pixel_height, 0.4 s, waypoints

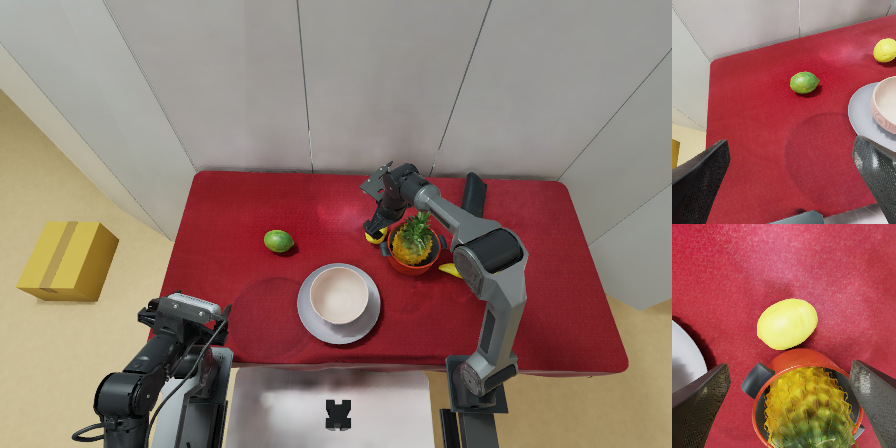R 132 838 493, -3 99 14, 70 -8 71, 99. L -269 707 226, 14 58 80, 97 10 -24, 100. Camera 962, 0 87 50, 100 0 0

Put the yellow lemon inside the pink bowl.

R377231033503499495501 L202304256
